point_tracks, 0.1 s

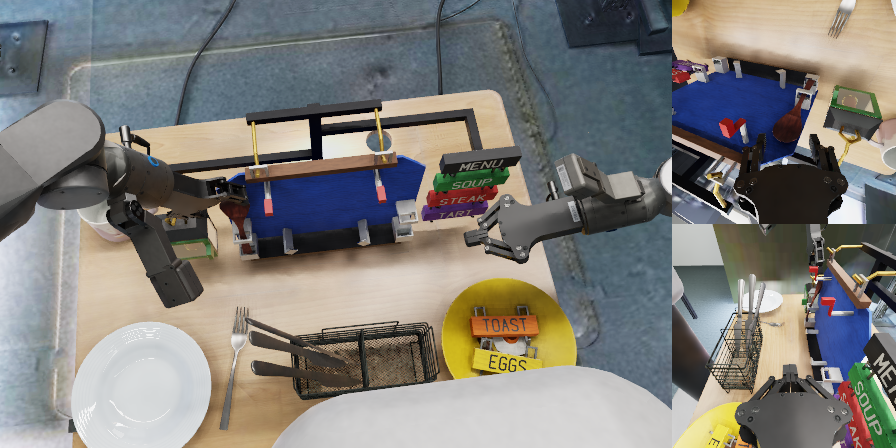R 177 20 737, -94 24 25, -15 -93 35, 0. L -155 -25 748, 34 13 93, -91 28 30, 57. Camera 912, 0 -36 -93
0: (563.3, 217.0, 0.707)
1: (471.1, 246.2, 0.733)
2: (467.6, 232.1, 0.740)
10: (165.0, 189.0, 0.636)
11: (197.1, 213.7, 0.759)
12: (245.8, 197.0, 0.736)

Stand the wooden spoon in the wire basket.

0: (563.2, 217.0, 0.707)
1: (471.0, 246.3, 0.733)
2: (467.5, 232.2, 0.740)
10: (172.7, 192.8, 0.650)
11: (202.6, 215.8, 0.774)
12: (251.3, 199.8, 0.750)
